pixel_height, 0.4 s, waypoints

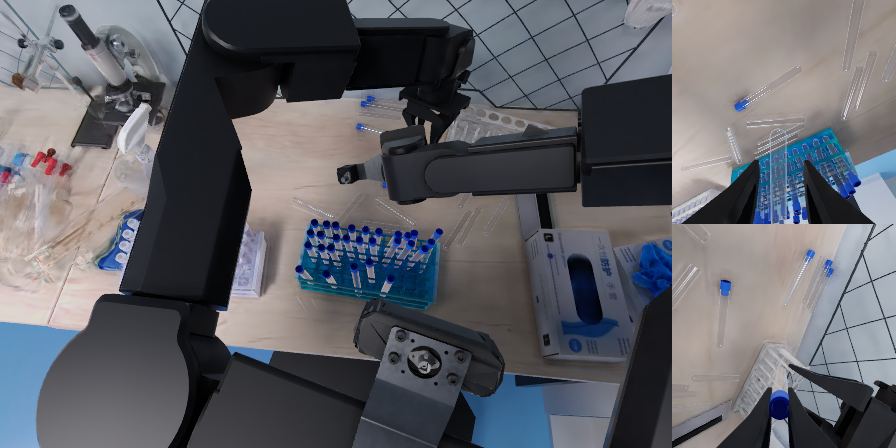R 101 548 383, 15 72 67, -19 -65 74, 11. L 141 576 432, -4 95 -30, 78 -15 -60, 31. Base. Camera 722, -3 91 42, 100 4 0

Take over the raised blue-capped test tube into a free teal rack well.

R398156197484503517489 L427139148501507497501 B500500500
